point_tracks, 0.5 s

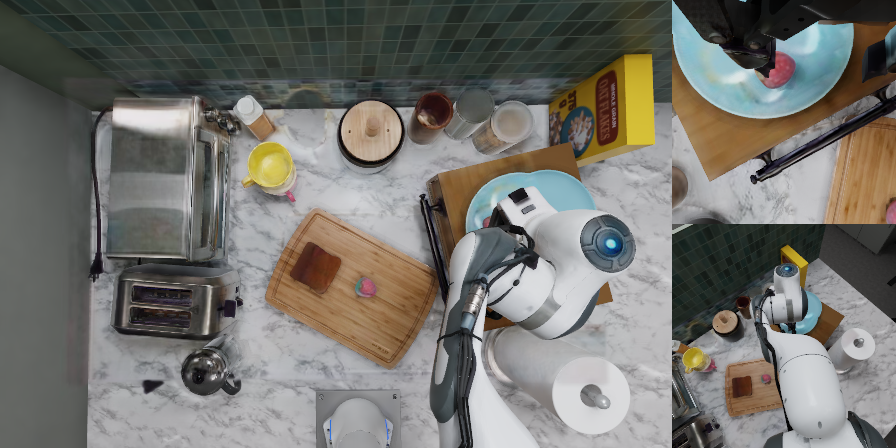R 332 36 823, 3 3 100, -29 96 -3, 76. Camera 1070, -2 -4 -100
0: (515.5, 241.3, 0.703)
1: (497.2, 219.2, 0.824)
2: (484.8, 262.3, 0.821)

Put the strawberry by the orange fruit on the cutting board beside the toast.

0: (545.6, 224.9, 0.700)
1: (522.3, 205.4, 0.821)
2: (510.1, 248.8, 0.818)
